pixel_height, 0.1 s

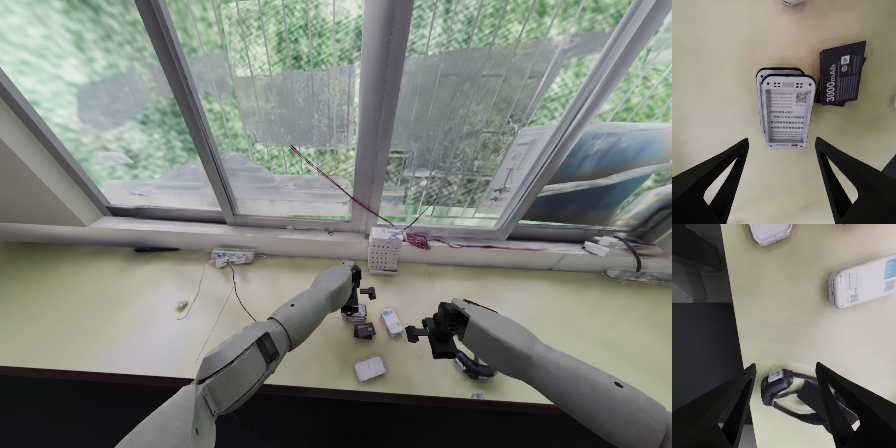R 321 775 292, 0 100 0, 0 0 100, 71. L 47 825 467, 1 100 0, -1 0 -100, 80. Base. Camera 905, 0 64 77, 100 0 0

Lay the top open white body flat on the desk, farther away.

R432345130500500500501 L349305080500500500501 B500500500
